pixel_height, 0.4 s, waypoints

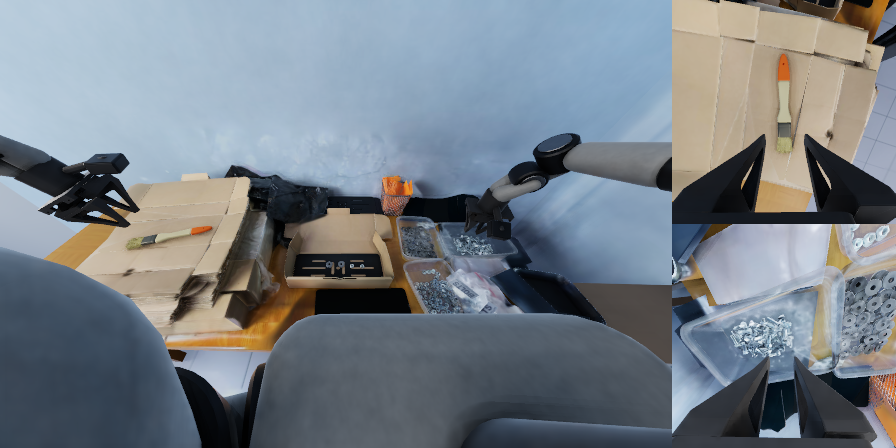R 415 425 388, 1 100 0, -96 1 28, 28. L -463 283 303, 35 93 11, 30 0 -96, 47. Base. Camera 515, 0 72 70, 100 0 0

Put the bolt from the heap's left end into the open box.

R465239047499499501499 L127215231500500500501 B500500500
